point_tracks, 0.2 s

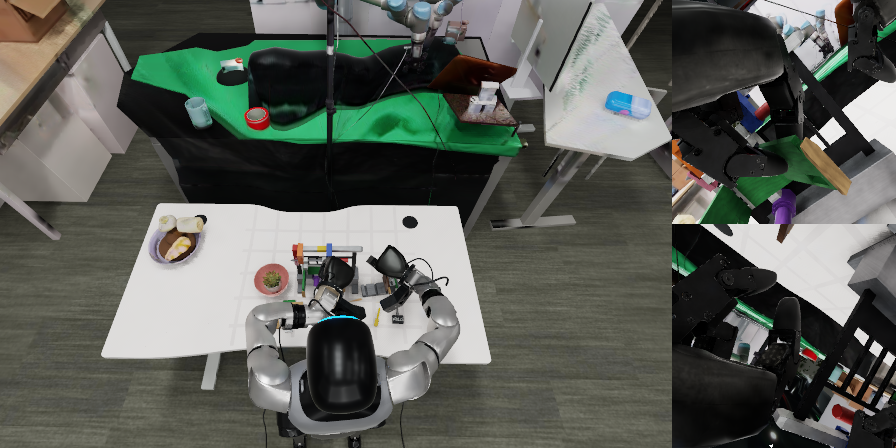R 142 131 1152, -10 5 99, -90 -42 -7, 16, tips -8 75 126, 1 101 124, -44 50 62. L -6 164 1099, -28 18 94, -73 60 -33, 5, tips -13 -82 123, -10 -95 122, -52 -47 58. Camera 1138, -1 -57 -82
0: (389.7, 267.2, 1.033)
1: (385.5, 267.1, 1.153)
2: (375.3, 262.3, 1.151)
3: (-0.008, 0.075, 0.126)
4: (0.001, 0.101, 0.124)
5: (-0.044, 0.050, 0.062)
10: (346.2, 275.9, 0.986)
11: (331.1, 280.3, 1.095)
12: (337.1, 275.1, 1.103)
13: (-0.013, -0.082, 0.123)
14: (-0.010, -0.095, 0.122)
15: (-0.052, -0.047, 0.058)

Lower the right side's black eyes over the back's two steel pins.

0: (389.6, 267.3, 1.033)
1: (386.4, 267.5, 1.153)
2: (374.4, 262.0, 1.150)
10: (347.4, 275.1, 0.987)
11: (331.9, 279.5, 1.095)
12: (336.5, 275.2, 1.103)
13: (-0.013, -0.082, 0.122)
14: (-0.011, -0.096, 0.122)
